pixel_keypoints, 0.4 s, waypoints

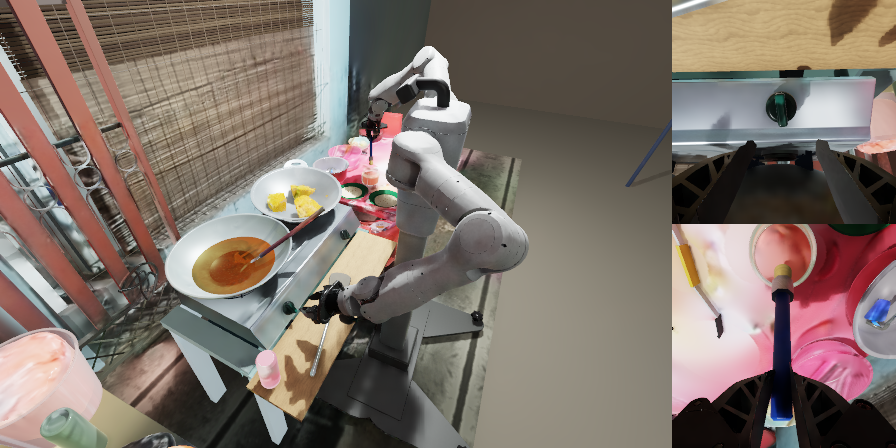R 194 -462 1682, -4 51 86, -100 5 -7, 15. L -88 244 934, -73 21 65, -47 54 -70, 56. Camera 1103, 0 -78 -62

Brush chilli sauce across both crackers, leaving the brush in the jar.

R538347498537372498534373499 L500616500466630504477608497
